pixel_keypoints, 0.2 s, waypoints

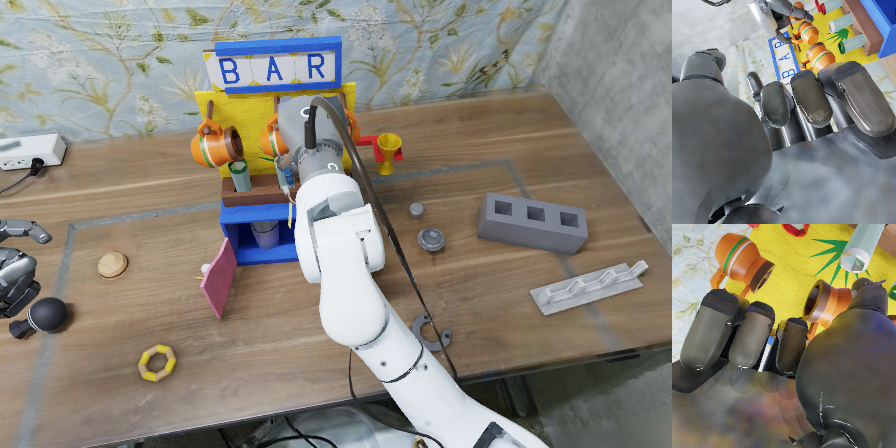R -65 -129 679, -5 4 100, -16 99 -5, 62, tips -61 -124 237, -60 -201 238, -22 -139 139, -2 -145 133, 13 -153 127. L -319 29 461, 97 -22 -7, -9 -62 78, 27, tips -52 152 217, -52 189 218, -21 150 135, -3 156 125, 14 163 110. Camera 793, 0 -58 -82

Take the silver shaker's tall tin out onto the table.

R463346435467336446457421446t500500500i500500500r500500500 L119577500213518504191566496t500500500i500499500r500500500l500500500
